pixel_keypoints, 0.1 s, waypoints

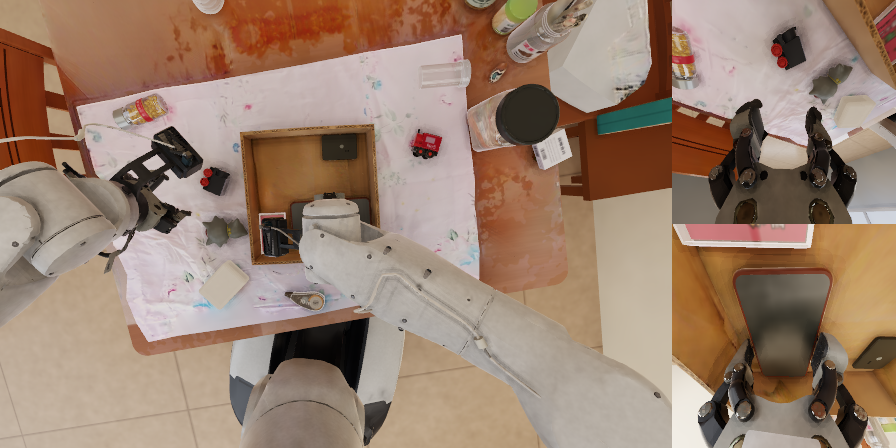R -12 -9 687, -4 -13 99, -7 -99 -13, 83. L -291 -40 592, 3 -15 99, 67 73 9, 56. Camera 706, 0 13 -99

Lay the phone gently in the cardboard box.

R496505500496534501492450499 L292477501350489500321443501
